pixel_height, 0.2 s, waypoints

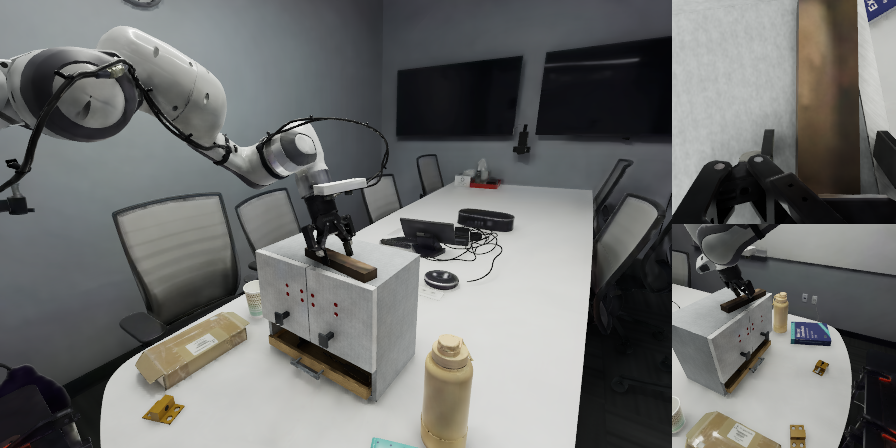R -4 325 741, 28 90 -33, -75 -1 -66, 74. Camera 664, -1 30 95, 100 3 0

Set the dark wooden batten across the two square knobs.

R338260337502499499499
